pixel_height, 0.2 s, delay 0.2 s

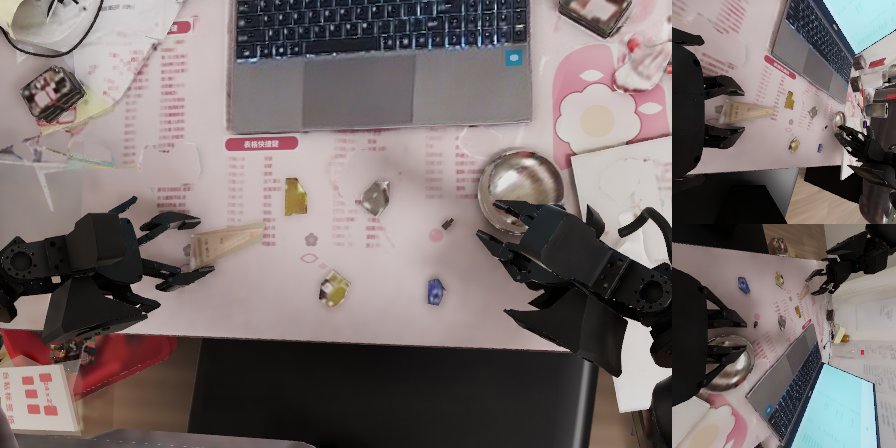R -26 826 70, -70 58 42, 52 0 85, 28. L -384 833 51, 63 76 17, 26 0 -97, 52. Camera 853, -24 97 9, 97 25 0

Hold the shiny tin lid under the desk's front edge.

R499226016500500500499 L200247012500500500499
